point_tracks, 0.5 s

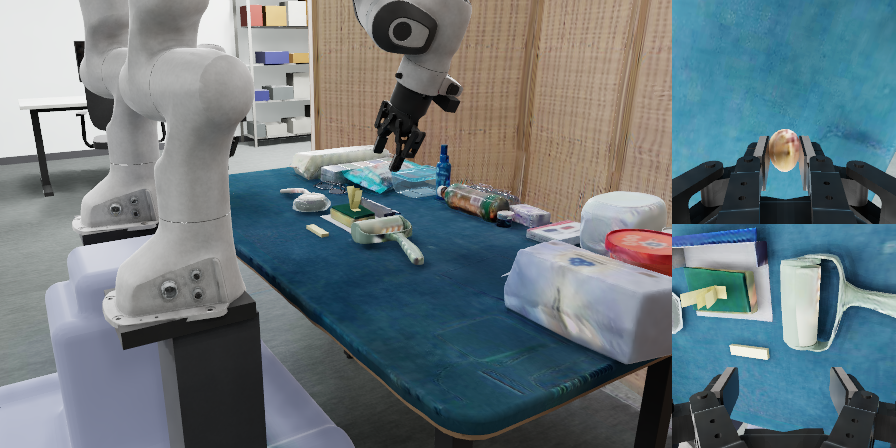R 104 -138 1152, -31 80 52, 40 61 -69, 62. L -331 -163 1618, 1 95 31, -69 23 -69, 21. Camera 411, -1 -95 -30
0: (409.6, 102.6, 1.090)
1: (378.0, 145.8, 1.180)
2: (396.6, 166.9, 1.124)
10: (216.9, 124.5, 1.581)
11: (214.2, 167.9, 1.604)
12: (226.0, 165.6, 1.632)

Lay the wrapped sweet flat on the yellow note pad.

0: (409.5, 102.7, 1.090)
1: (377.9, 145.8, 1.180)
2: (396.4, 167.0, 1.124)
10: (241.2, 130.0, 1.478)
11: (240.8, 175.6, 1.508)
12: (247.2, 174.4, 1.521)
